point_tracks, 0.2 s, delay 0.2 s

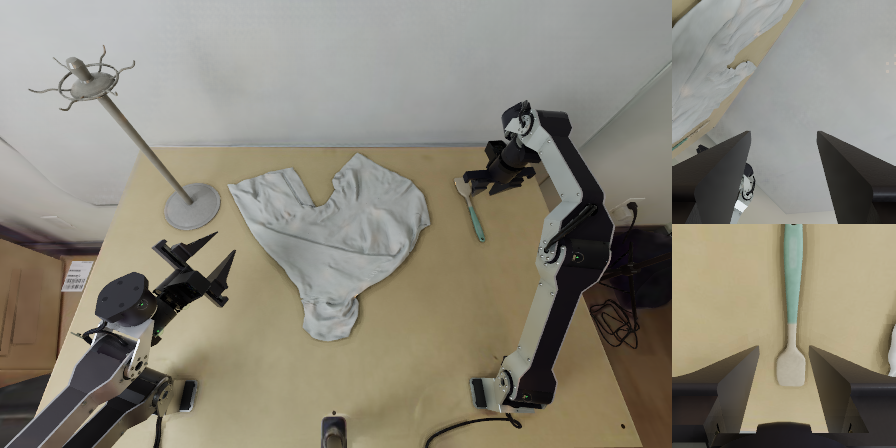R 389 -83 764, -1 43 90, -100 8 -5, 47. L -231 43 585, 45 -65 61, -54 -74 -39, 50. Camera 702, 1 -46 -89
0: (507.9, 164.9, 0.655)
1: (495.1, 191.7, 0.765)
2: (470.7, 193.5, 0.762)
10: (175.6, 292.3, 0.512)
11: (209.8, 232.6, 0.571)
12: (234.0, 257.1, 0.599)

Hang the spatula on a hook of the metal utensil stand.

0: (501.2, 168.9, 0.675)
1: (490.0, 195.4, 0.784)
2: (466.3, 197.2, 0.781)
10: (178.1, 289.6, 0.511)
11: (214.1, 231.1, 0.570)
12: (235.9, 254.7, 0.597)
